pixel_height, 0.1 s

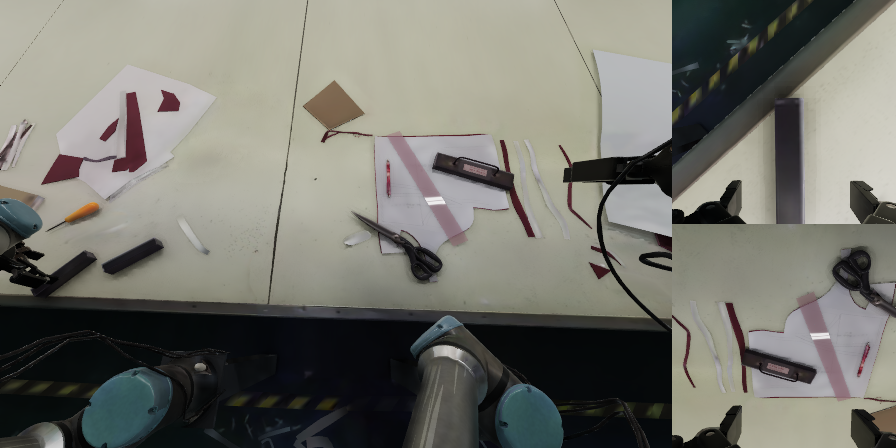R 405 362 240, 4 87 48, -100 2 4, 88. L -777 718 184, 0 100 0, -72 0 70, 88. Camera 782, 0 92 40, 100 0 0

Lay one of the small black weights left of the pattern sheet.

L048270061500500500500
